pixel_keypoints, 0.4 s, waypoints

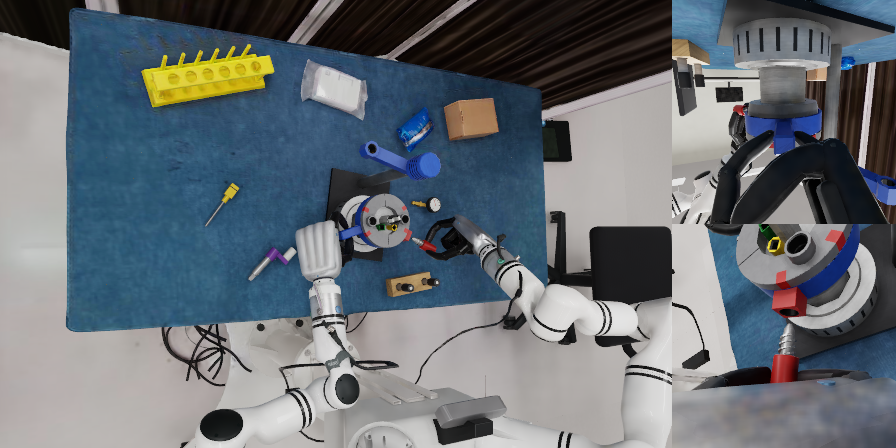R 199 50 1019, -92 20 34, 6 -78 62, 19, tips -10 99 115, -28 116 144, -26 72 85, -38 80 64, -56 81 57. L 24 19 947, 74 -29 60, -30 -95 -9, 17, tips 21 98 108, 47 119 135, 41 79 83, 54 82 67, 68 86 54. Camera 967, 42 -6 -91

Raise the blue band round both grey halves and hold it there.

R644515496588537502587526490t500500500i500500500 L465543500510507501514521499t500500500i500499500
